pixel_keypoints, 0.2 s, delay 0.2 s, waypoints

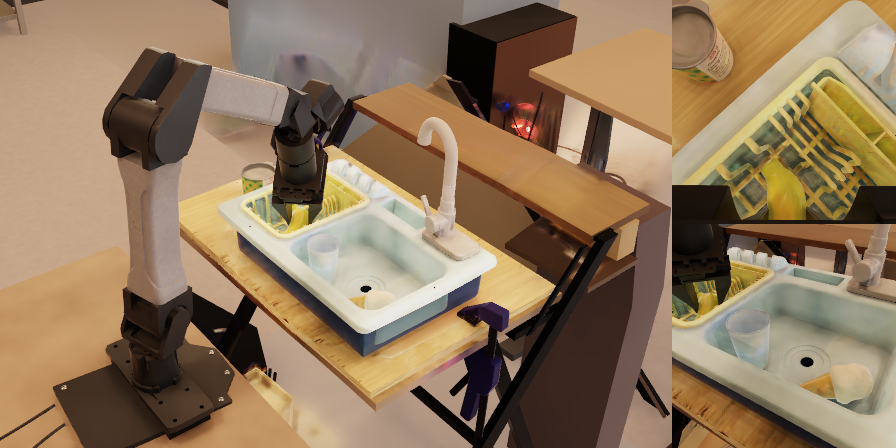R -61 -3 1374, 3 50 87, 99 7 -7, 27. Camera 826, 0 -83 -56

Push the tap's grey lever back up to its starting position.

R460408488447467489484471488
